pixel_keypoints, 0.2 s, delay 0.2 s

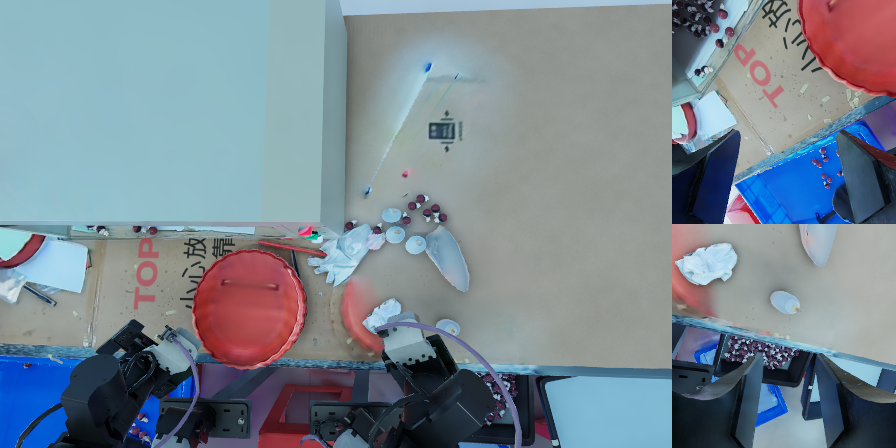R 161 221 717, 18 -44 88, 86 -37 -35, 43. L -324 207 759, 9 -50 86, 67 67 32, 80. Camera 987, -9 -13 -99

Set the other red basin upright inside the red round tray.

done
